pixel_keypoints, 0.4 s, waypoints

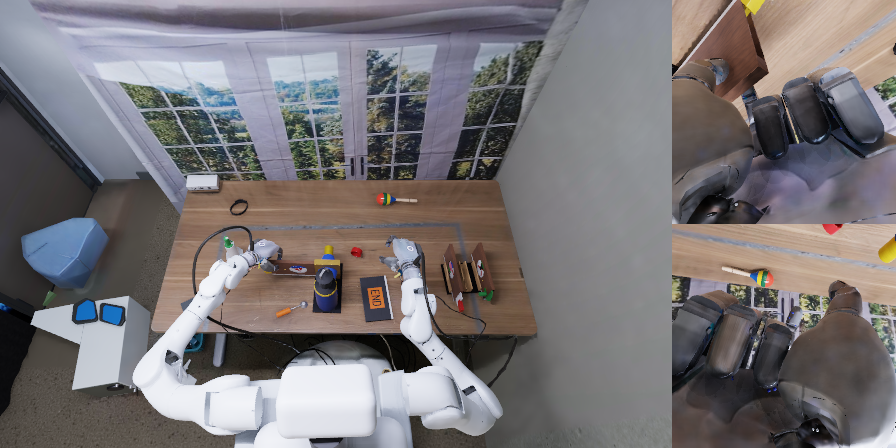R 170 96 1317, -31 17 93, -45 84 -30, 38, tips -47 -144 227, -43 -192 227, -17 -149 123, 4 -150 118, 19 -160 112. L -219 153 1459, 10 53 84, 7 -85 52, 9, tips -63 151 219, -64 169 221, -35 144 125, -13 145 122, 3 153 113. Camera 1442, -2 -53 -85

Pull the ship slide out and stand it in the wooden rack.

R565536500551529501544555499t500500500i500501500l500500500 L419514461428535462427541467t500500500i500500500m500500500
